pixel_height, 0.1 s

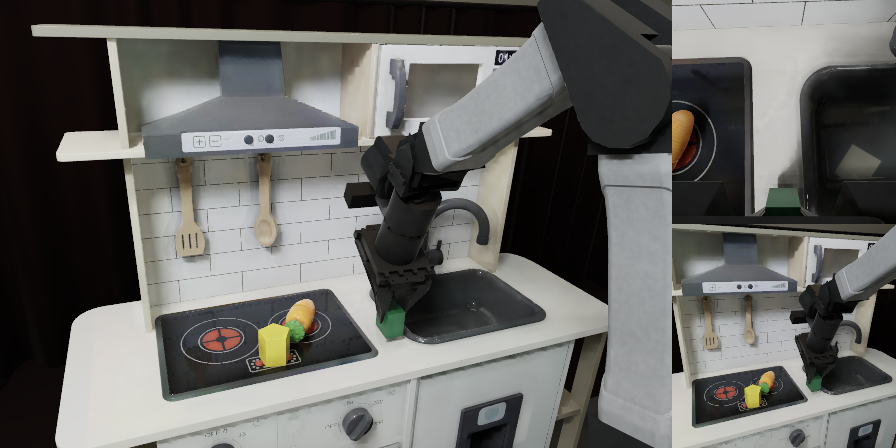R 87 374 609, -15 90 41, 94 1 33, 22. Camera 412, 1 37 93, 100 -3 0

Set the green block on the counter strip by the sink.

R391323026497501499488
